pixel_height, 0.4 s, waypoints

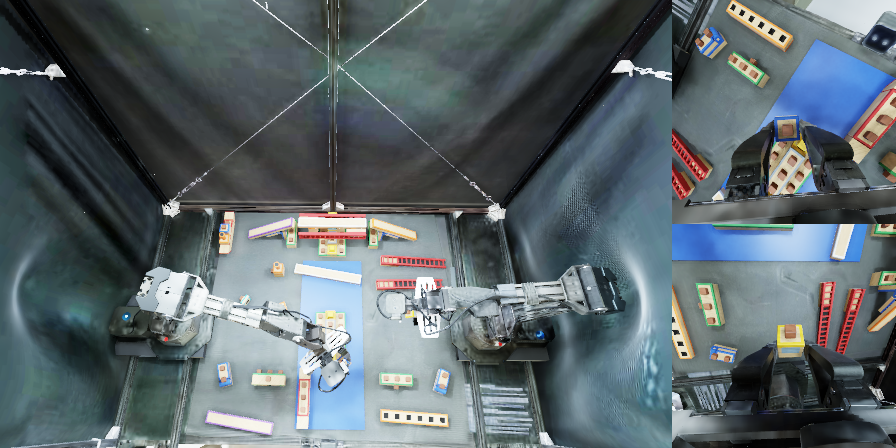R 226 1050 259, -16 98 12, 1 -12 99, 31. L 26 1135 136, 50 82 -27, -76 27 -59, 31. Camera 1233, 1 89 45, 100 -1 0

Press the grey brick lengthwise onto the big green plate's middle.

R416312183500500500469 L316386105497550524469
